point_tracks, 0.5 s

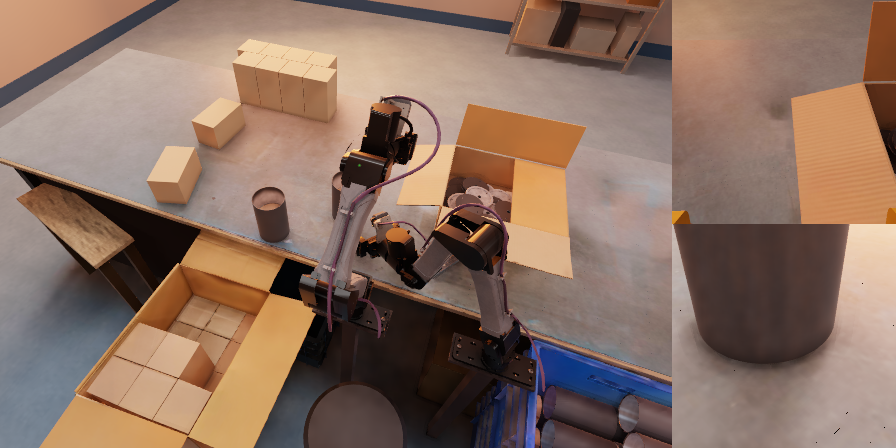R 105 22 1187, -43 -49 76, 89 -35 28, 93. L 136 -206 899, 33 -45 83, 94 27 -23, 56. Camera 975, 0 -64 -77
0: (391.1, 252.6, 1.096)
1: (354.0, 237.7, 1.171)
2: (385.9, 224.6, 1.202)
10: (382.3, 150.7, 0.800)
11: (410.3, 139.2, 0.891)
12: (378.6, 132.0, 0.908)

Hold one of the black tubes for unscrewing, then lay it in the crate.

0: (386.5, 249.7, 1.109)
1: (348.6, 232.0, 1.170)
2: (380.0, 218.3, 1.204)
10: (382.3, 150.7, 0.800)
11: (410.2, 139.2, 0.891)
12: (378.6, 132.0, 0.908)
